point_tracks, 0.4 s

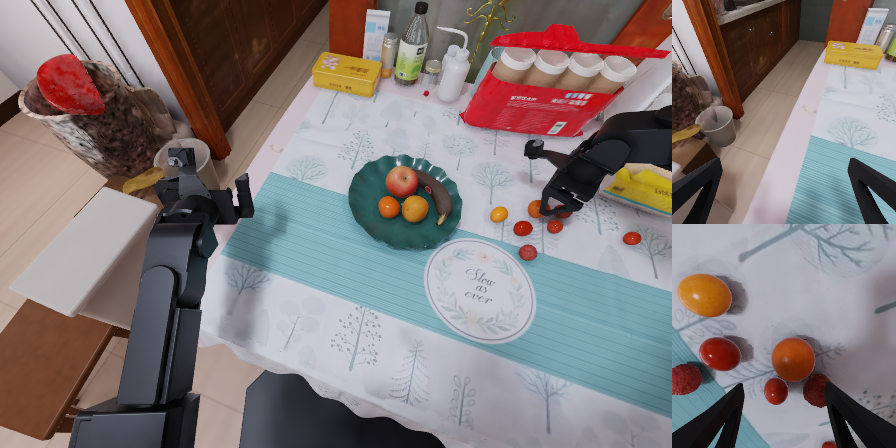R 445 -47 616, 0 52 85, 66 -64 39, 62. L -214 -81 541, -1 -64 77, 100 -1 0, 99. Base. Camera 568, 0 -50 -87
0: (595.5, 160.5, 0.513)
1: (544.3, 213.8, 0.600)
2: (559.4, 189.4, 0.632)
10: (194.2, 221.3, 0.449)
11: (250.7, 179.1, 0.541)
12: (184.9, 179.5, 0.541)
base: (0.000, 0.000, 0.000)

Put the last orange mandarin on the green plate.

0: (596.5, 159.9, 0.513)
1: (545.0, 213.2, 0.600)
2: (560.4, 188.6, 0.632)
10: (194.3, 221.4, 0.449)
11: (250.7, 179.1, 0.541)
12: (185.0, 179.6, 0.541)
